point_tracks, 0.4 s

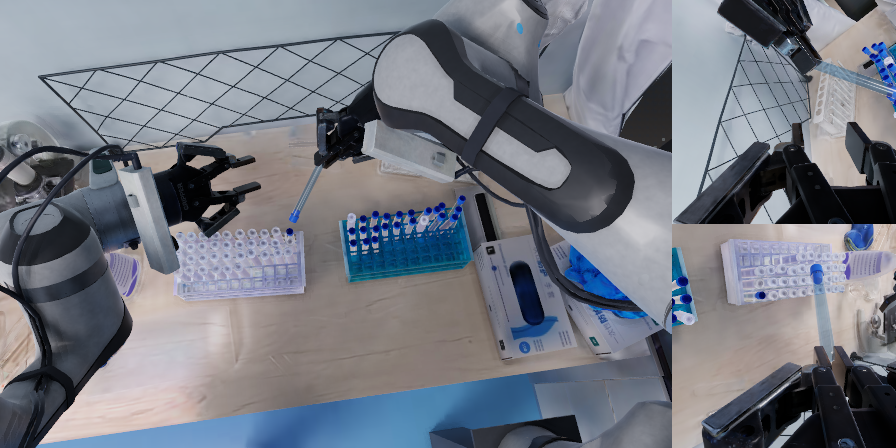R -17 -98 726, -59 38 71, -80 -19 -56, 11. L -128 -74 718, 84 -33 44, 13 90 42, 38. Camera 979, 0 -33 -94
0: (377.1, 114.8, 0.640)
1: (332.8, 160.9, 0.734)
2: (315.9, 155.4, 0.717)
10: (168.5, 198.6, 0.665)
11: (253.0, 192.0, 0.730)
12: (245.1, 154.9, 0.706)

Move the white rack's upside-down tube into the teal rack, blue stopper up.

0: (411.8, 137.2, 0.653)
1: (342.2, 163.8, 0.726)
2: (335.2, 153.7, 0.715)
10: (172.1, 193.5, 0.667)
11: (255.8, 186.1, 0.733)
12: (247.7, 149.4, 0.707)
